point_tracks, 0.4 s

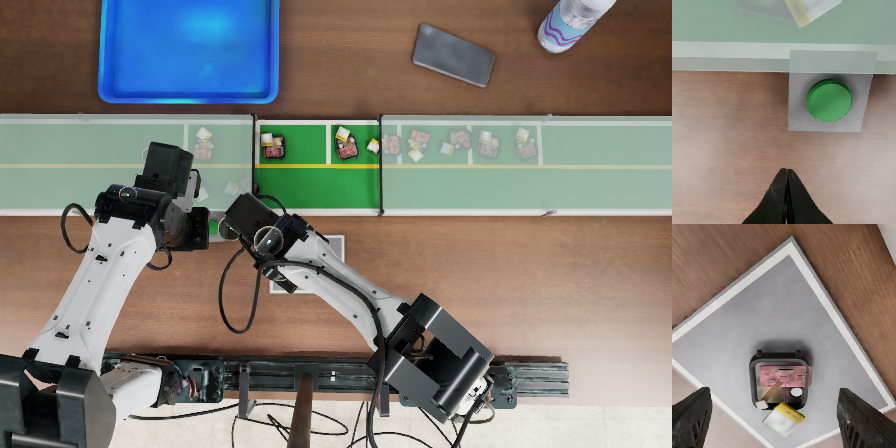R -69 60 945, -1 14 99, 60 -79 11, 60. L -248 19 907, -3 15 99, 100 0 3, 0. Camera 998, 2 -12 -99
0: (291.7, 252.9, 0.826)
1: (282.7, 277.0, 0.941)
2: (310.4, 240.5, 0.950)
10: (167.6, 224.7, 0.788)
11: (193.8, 235.2, 0.907)
12: (181.8, 235.2, 0.907)

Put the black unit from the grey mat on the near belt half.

0: (291.2, 252.6, 0.841)
1: (284.1, 275.4, 0.956)
2: (308.5, 240.9, 0.964)
10: (167.7, 224.7, 0.788)
11: (193.9, 235.2, 0.907)
12: (181.9, 235.2, 0.907)
